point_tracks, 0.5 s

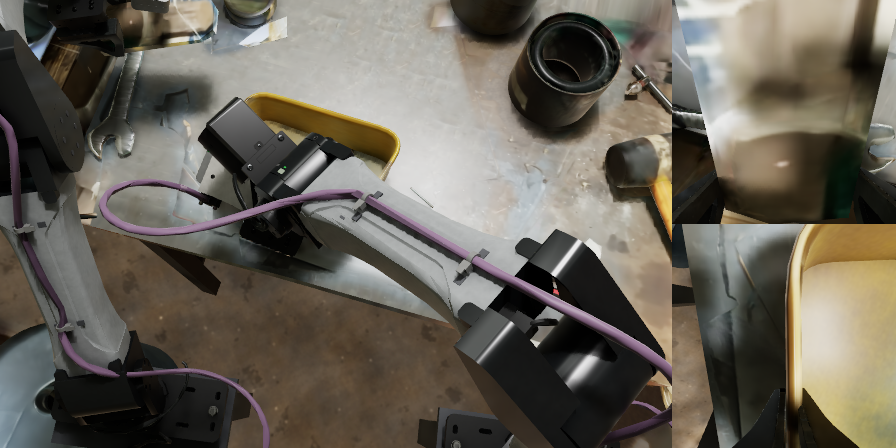R -73 -18 745, -20 6 98, 35 -93 13, 5. L -271 -247 757, 15 27 95, 4 96 -28, 65. Camera 785, 0 -27 -96
0: (287.6, 200.1, 0.628)
1: (272.1, 218.9, 0.744)
2: (279.5, 200.3, 0.747)
10: (60.9, -42.5, 0.643)
11: (114.6, 54.3, 0.745)
12: (118.7, -5.1, 0.769)

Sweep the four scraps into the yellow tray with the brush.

0: (316.5, 263.8, 0.588)
1: (289.6, 265.3, 0.703)
2: (295.7, 248.9, 0.705)
10: (138.1, -24.5, 0.647)
11: (174.3, 55.4, 0.756)
12: (178.5, 24.5, 0.768)
